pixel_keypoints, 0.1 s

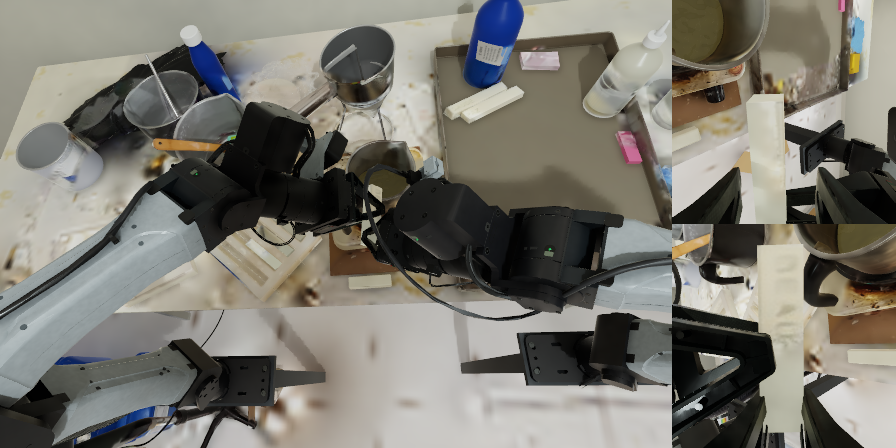R 56 20 521, -53 -6 85, 81 27 52, 22. L 42 -17 529, 80 12 59, 60 -23 -77, 45. Camera 727, -14 -38 -92

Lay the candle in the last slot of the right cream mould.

R603535500531517506547524494 L457464508544473508513493512
